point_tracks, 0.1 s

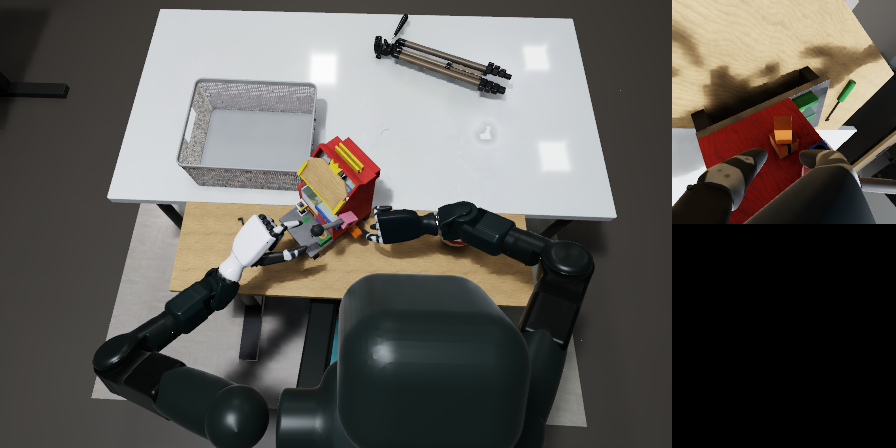R 77 13 1074, -67 9 74, -69 30 -66, 25, tips -30 58 214, -22 100 207, -28 67 143, -46 80 131, -69 90 130. L -76 23 972, 96 -23 13, -15 -87 -47, 53, tips 4 55 219, -1 127 214, 16 73 152, 34 84 140, 58 94 142. Camera 1137, -1 -39 -92
0: (405.0, 224.5, 0.986)
1: (372.8, 226.3, 1.089)
2: (361.1, 231.9, 1.059)
3: (-0.030, 0.058, 0.214)
4: (-0.022, 0.100, 0.207)
5: (-0.028, 0.067, 0.143)
6: (-0.046, 0.080, 0.131)
7: (-0.069, 0.090, 0.130)
10: (249.2, 246.7, 0.956)
11: (299.0, 219.7, 0.955)
12: (305.0, 247.8, 0.989)
13: (0.004, 0.055, 0.219)
14: (-0.001, 0.127, 0.214)
15: (0.016, 0.073, 0.152)
16: (0.034, 0.084, 0.140)
17: (0.058, 0.094, 0.142)

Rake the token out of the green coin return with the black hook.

0: (405.3, 224.2, 0.985)
1: (374.0, 225.6, 1.091)
2: (360.4, 232.0, 1.057)
3: (-0.030, 0.059, 0.214)
10: (245.9, 246.6, 0.955)
11: (295.4, 217.9, 0.954)
12: (302.0, 248.8, 0.991)
13: (0.004, 0.056, 0.219)
14: (-0.001, 0.126, 0.214)
